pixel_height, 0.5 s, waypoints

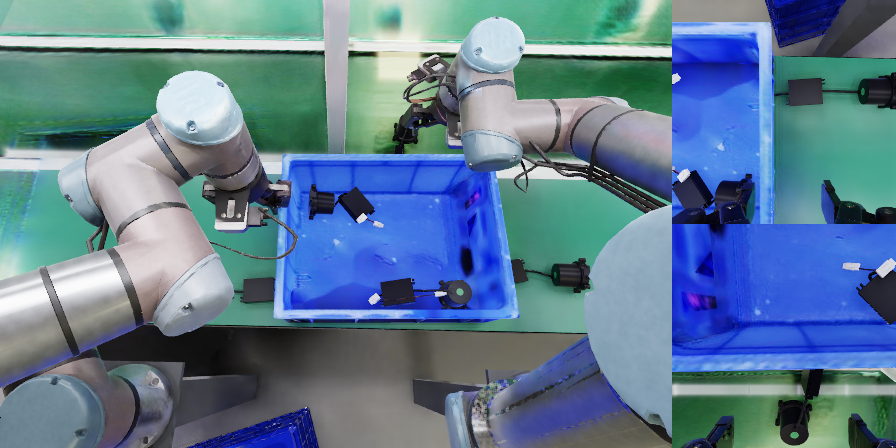R 213 669 481, 1 97 26, -100 0 2, 88. L -143 612 273, 0 100 8, -100 0 0, 55. Camera 901, 0 93 37, 100 0 0

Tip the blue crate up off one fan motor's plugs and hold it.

R416108121478522503500 L279216258496500500499
